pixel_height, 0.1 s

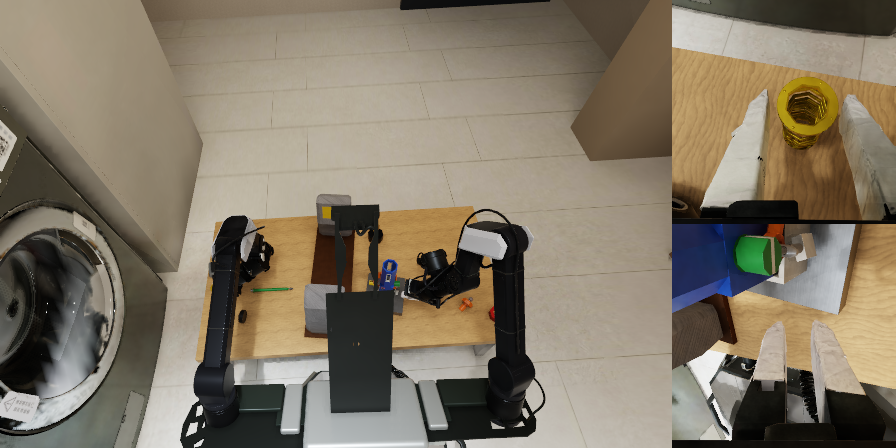R 183 1073 455, -46 86 21, 86 49 -12, 15. L -417 1117 507, -84 49 -22, -25 1 97, 44. Camera 1439, -2 83 56, 100 3 0

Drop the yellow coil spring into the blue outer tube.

R407296366500500500499 L217288321500500501456
